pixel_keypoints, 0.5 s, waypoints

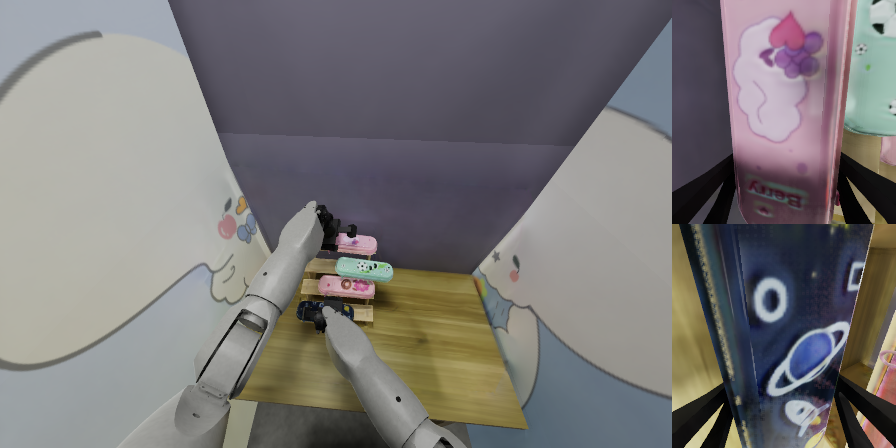R -8 346 873, 8 29 95, 9 -95 29, 78. L -2 68 900, 30 47 83, -13 88 -45, 75. Base. Camera 932, -1 -72 -69

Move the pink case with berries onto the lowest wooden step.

R497650392500656413501630401 L485502436496534454498515434 B500500500
